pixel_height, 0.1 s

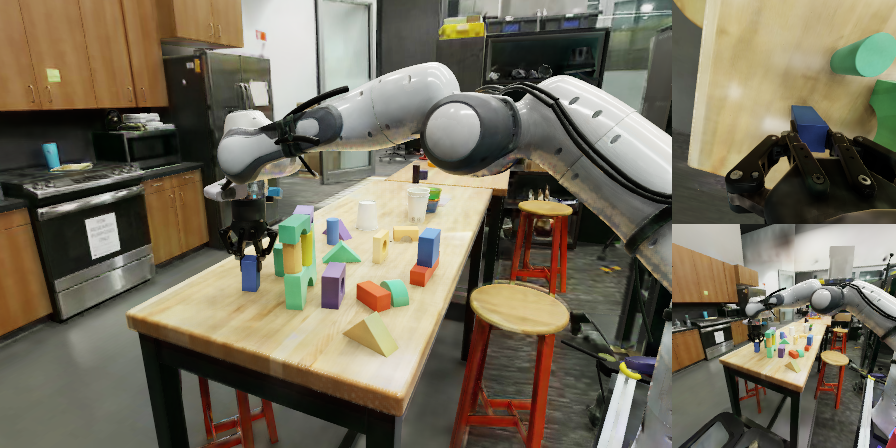R -197 368 851, -2 100 -3, 100 2 -9, 34. Camera 424, 0 30 95, 100 1 0

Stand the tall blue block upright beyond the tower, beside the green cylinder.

R252267052503496498467
